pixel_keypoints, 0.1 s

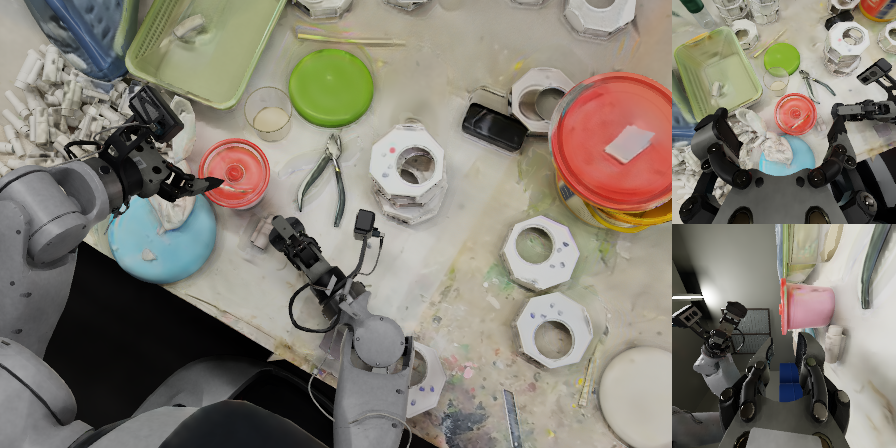R -90 -1 1091, -63 -75 19, 5 20 98, 31. L -204 -112 980, 61 -41 68, 65 75 -13, 121. Camera 1167, 0 -19 -98

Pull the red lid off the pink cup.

R487580503438491503441499499
